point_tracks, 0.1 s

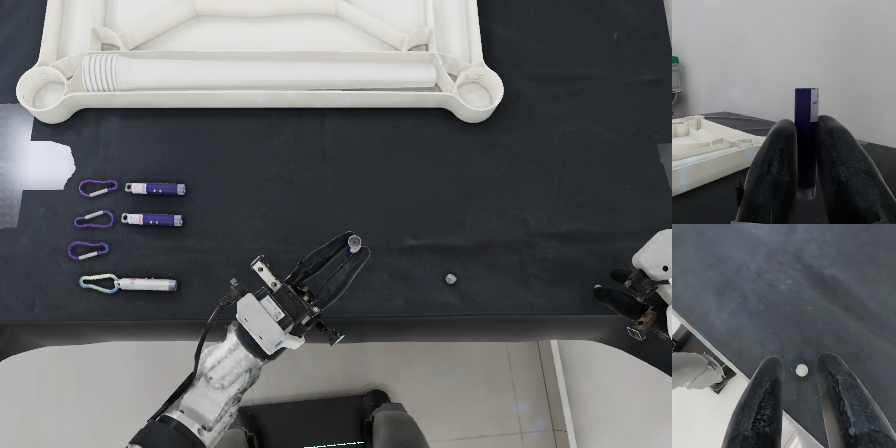R 310 69 693, -42 -22 88, 74 -64 20, 18. L 12 27 599, 70 -69 -15, 67 72 -19, 12. Camera 719, 3 -26 -96
0: (714.3, 323.9, 0.587)
1: (600.6, 296.8, 0.689)
2: (622.7, 274.6, 0.697)
10: (263.9, 334.0, 0.617)
11: (359.7, 263.6, 0.596)
12: (337.9, 239.9, 0.602)

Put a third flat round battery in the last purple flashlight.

0: (715.3, 329.4, 0.592)
1: (603.4, 303.7, 0.696)
2: (626.2, 281.3, 0.704)
10: (263.8, 333.9, 0.617)
11: (355.6, 259.0, 0.597)
12: (341.7, 244.0, 0.601)
